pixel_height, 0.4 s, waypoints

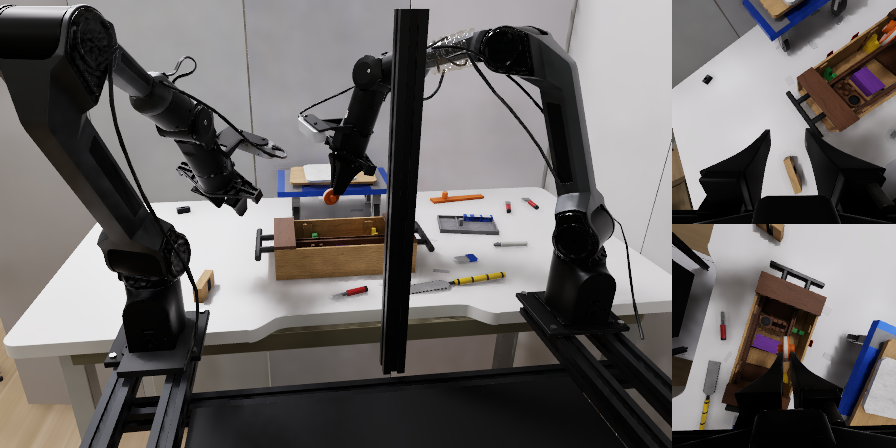R 2 324 909, -30 95 -3, -45 -11 89, 7. L -191 332 846, 12 82 57, 89 17 -43, 43. Camera 475, 0 40 92, 100 0 0

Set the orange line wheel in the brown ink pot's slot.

R331195140523466484493 L208213134474470492501
